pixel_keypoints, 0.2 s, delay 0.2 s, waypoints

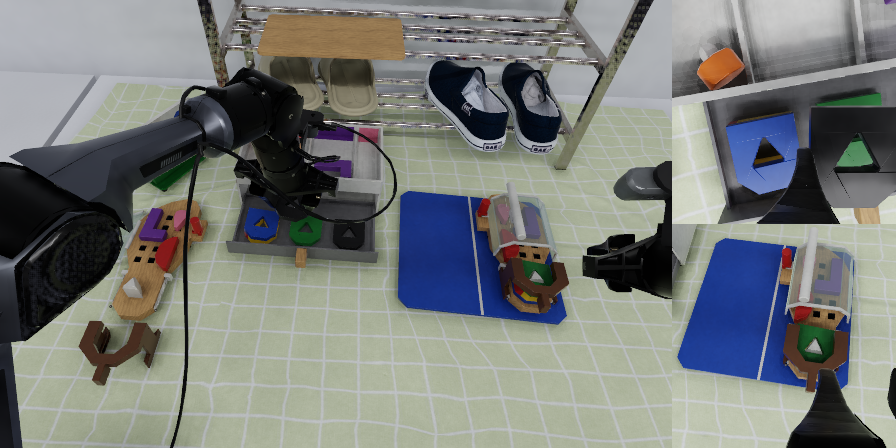R 300 34 470, -4 -2 100, 100 -2 4, 31. L -67 -34 664, 3 44 90, 97 20 -13, 51. Camera 579, 2 -64 -77

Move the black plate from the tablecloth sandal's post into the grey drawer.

R867566500751547499800545500 L514436540523500537505494528
